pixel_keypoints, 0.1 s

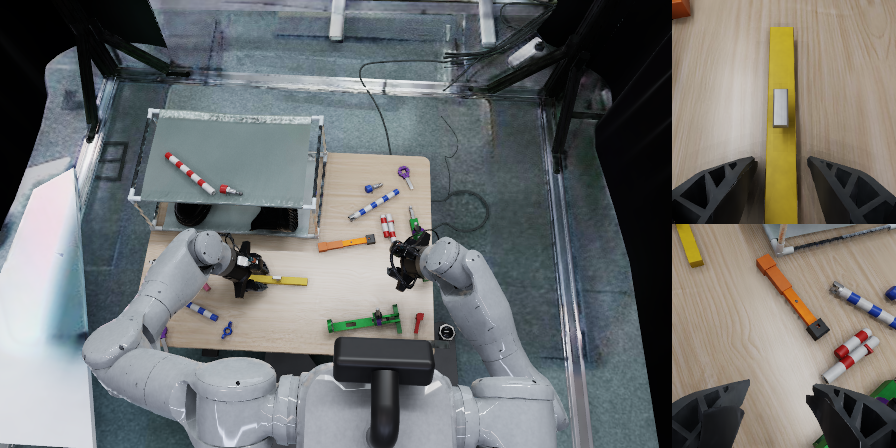R 149 92 1220, -37 3 93, 47 -85 22, 44. L -193 148 1335, 50 36 79, -6 92 -38, 34. Camera 1304, 0 -38 -92

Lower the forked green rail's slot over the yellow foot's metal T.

R574567496546584497554552496 L400563500428598499430565501
